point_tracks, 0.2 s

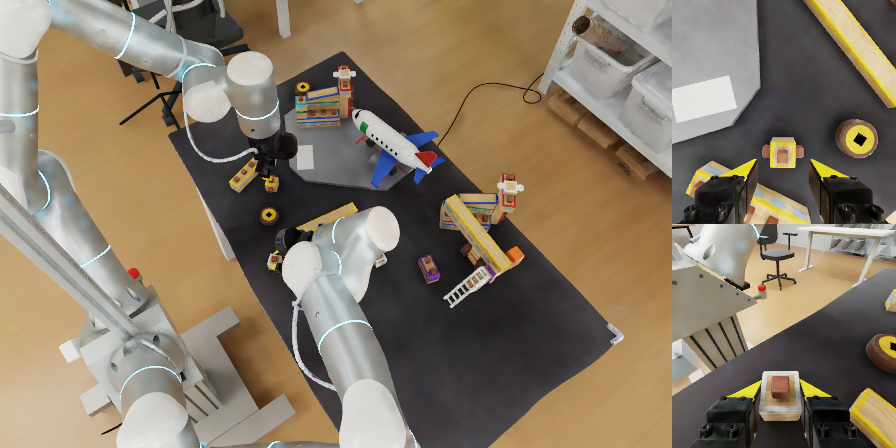R -154 99 1371, -70 24 68, 19 -85 50, 31. L -183 -146 1444, 1 50 87, -18 85 -49, 45. Camera 1260, 0 -50 -87
0: (307.3, 252.7, 1.290)
1: (274.3, 270.9, 1.359)
2: (279.2, 253.4, 1.384)
10: (263.4, 142.6, 1.340)
11: (266.0, 180.0, 1.428)
12: (271.8, 160.9, 1.460)

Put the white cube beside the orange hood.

0: (307.3, 253.4, 1.292)
1: (275.9, 266.2, 1.368)
2: (277.7, 259.4, 1.378)
10: (263.4, 142.5, 1.340)
11: (266.0, 180.1, 1.428)
12: (271.9, 160.7, 1.460)
